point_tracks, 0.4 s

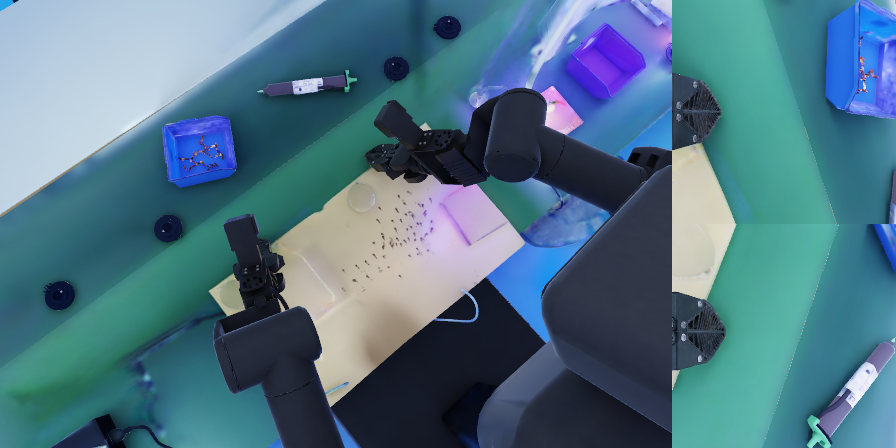R 75 -135 1003, -50 -10 86, 50 -84 20, 0. L -148 41 960, -16 -36 92, 96 -26 7, 0. Camera 959, 0 -24 -97
0: (412.4, 154.5, 0.900)
1: (371.6, 159.8, 1.001)
2: (376.5, 151.6, 1.005)
10: (259.4, 273.8, 0.850)
11: (262.9, 244.0, 0.961)
12: (252.7, 246.8, 0.959)

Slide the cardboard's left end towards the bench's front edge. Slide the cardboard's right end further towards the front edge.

0: (423.0, 166.6, 0.896)
1: (381.4, 171.0, 0.997)
2: (386.3, 162.7, 1.001)
10: (272.9, 292.0, 0.844)
11: (275.1, 260.5, 0.955)
12: (264.8, 263.4, 0.954)
